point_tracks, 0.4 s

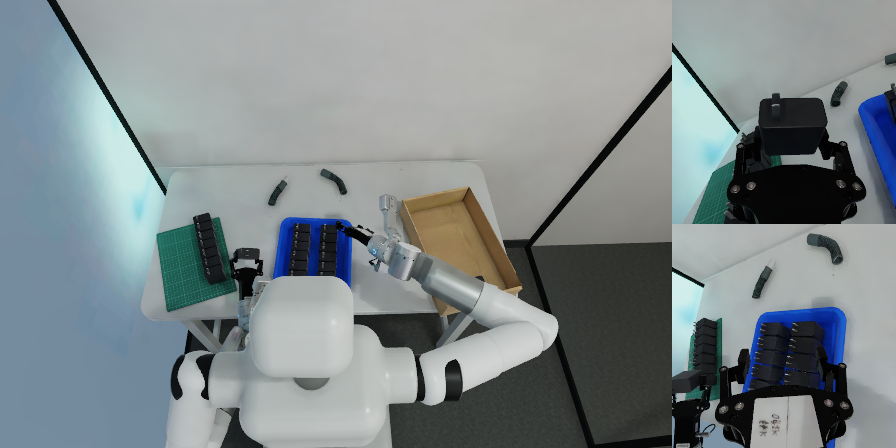R 41 8 1185, -48 -34 81, 82 16 55, 70. L -268 99 1213, -13 -90 41, 86 10 50, 56. Camera 1218, 0 -53 -85
0: (373.0, 242.3, 1.088)
1: (337.7, 224.4, 1.160)
2: (362.2, 229.3, 1.210)
10: (248.0, 296.3, 1.164)
11: (258.5, 257.8, 1.232)
12: (233.7, 256.3, 1.194)

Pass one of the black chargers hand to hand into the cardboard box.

0: (369.3, 241.7, 1.090)
1: (333.0, 222.0, 1.153)
2: (356.0, 227.8, 1.209)
10: (261.8, 283.1, 1.173)
11: (272.3, 244.3, 1.228)
12: (253.6, 241.4, 1.191)
